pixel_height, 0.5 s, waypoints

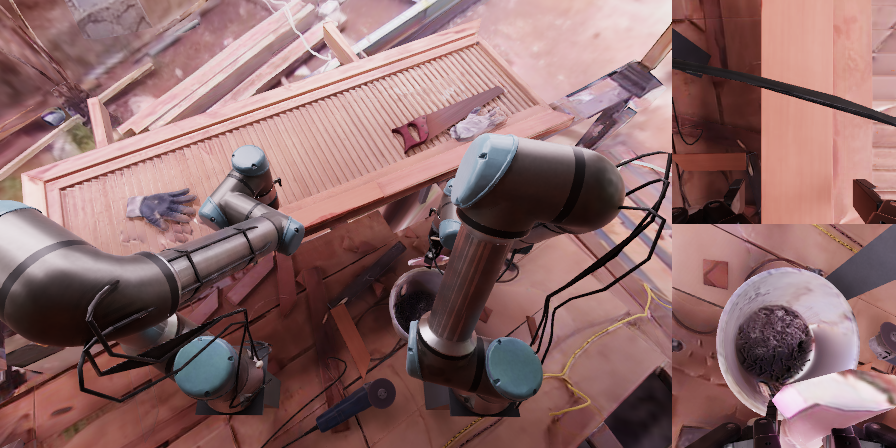R 288 1120 474, -8 96 -26, -56 -26 -79, 35. L -197 951 512, 0 100 0, -42 0 91, 87. Camera 1491, -1 88 48, 100 2 0

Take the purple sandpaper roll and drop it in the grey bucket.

R434295287499520455465 L273227540500500500501
